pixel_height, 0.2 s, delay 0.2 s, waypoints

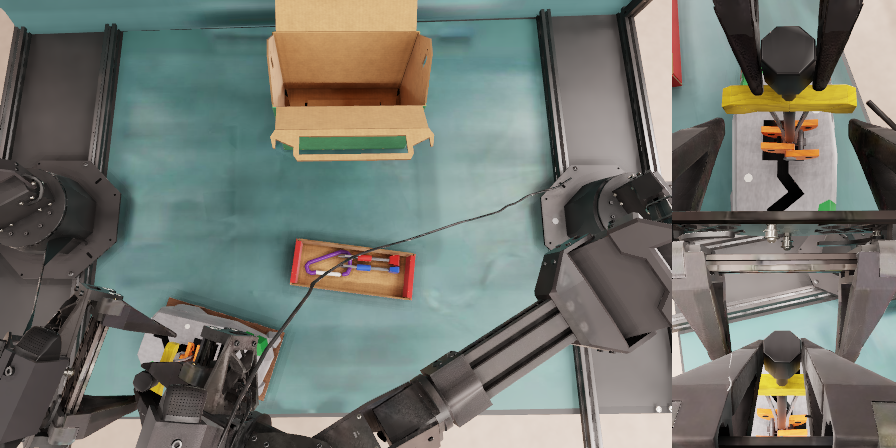R -179 424 -82, -87 42 24, 27 1 96, 18. L -202 477 -74, 71 67 -19, -27 1 -96, 69. Camera 681, 2 98 19, 100 -2 0

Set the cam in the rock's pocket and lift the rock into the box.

R148375255499498500482 L151364204500500500501
